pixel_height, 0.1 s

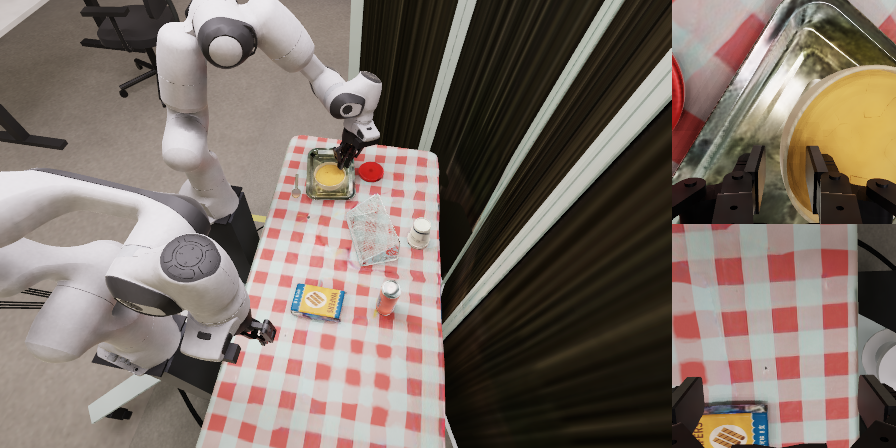R -186 723 206, -1 100 -2, -98 -1 20, 85. L 34 946 889, -22 96 -16, -79 -28 -55, 24. Camera 1023, 0 83 55, 100 0 0

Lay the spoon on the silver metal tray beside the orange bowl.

L342156113501507500499
